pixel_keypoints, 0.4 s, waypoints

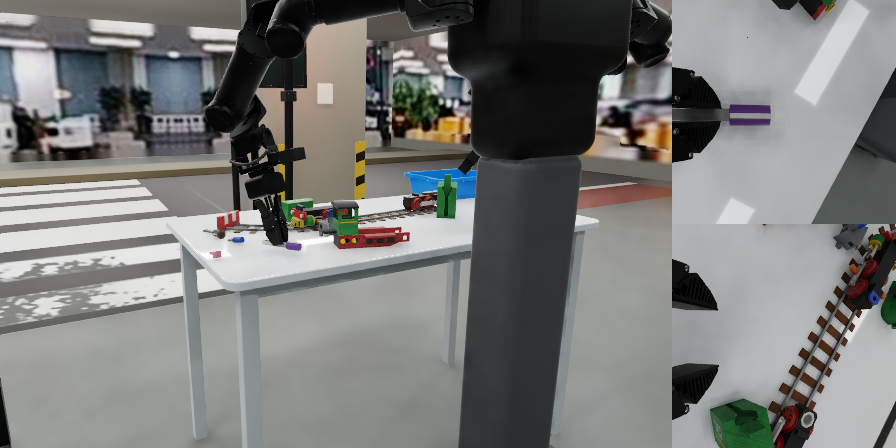R 358 -158 1388, -54 71 45, 41 -25 88, 46. L -132 35 1184, 27 96 6, -53 20 -83, 10. Camera 344, 0 -97 -23

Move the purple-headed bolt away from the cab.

R656365500625419497629413502 L431456501442531505448528498
